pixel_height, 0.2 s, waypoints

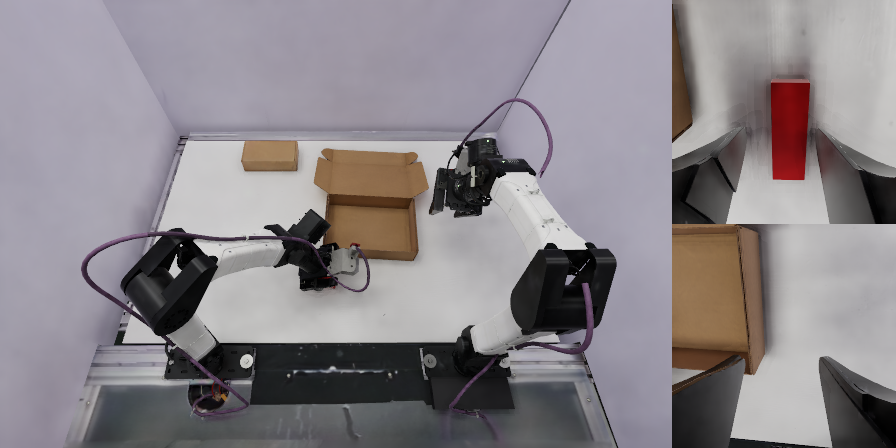R 290 698 458, -9 90 42, 99 14 -8, 59. L -33 828 323, 50 87 -1, -5 1 -100, 60. Camera 853, 1 86 51, 100 -1 0

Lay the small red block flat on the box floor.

R445210155500500500501 L321279020500500500499
